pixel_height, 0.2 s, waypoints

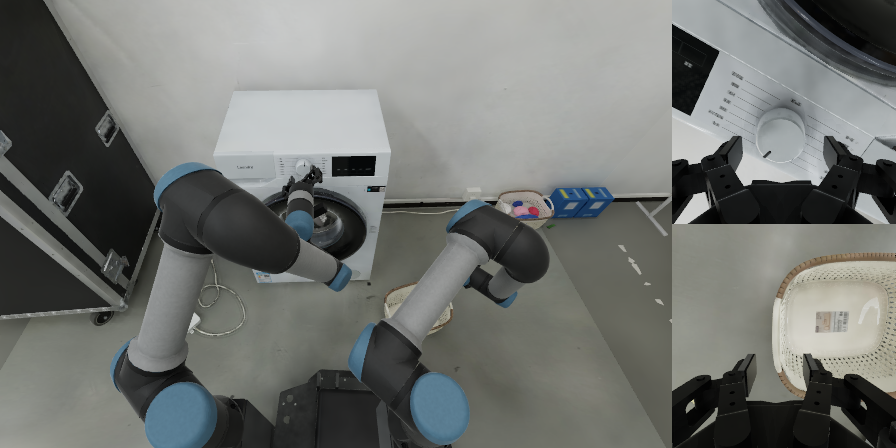R 532 1259 676, -6 100 -2, -95 -6 -30, 43. L -104 715 796, -5 20 98, -86 48 -14, 73. Camera 1530, 1 78 63, 100 -1 0

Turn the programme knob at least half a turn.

R454286270500500500499 L302179823500500500501
